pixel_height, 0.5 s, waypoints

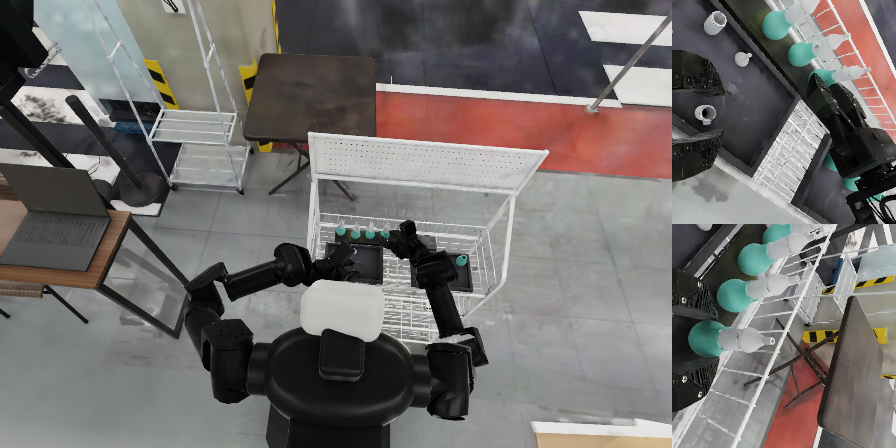R 220 1270 685, -40 59 70, 87 0 50, 37. L 92 1244 527, 55 73 39, 57 0 -82, 34. Camera 1335, 1 87 50, 100 -2 0

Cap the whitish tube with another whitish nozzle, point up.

R385235064500500500513 L356268093500500500501
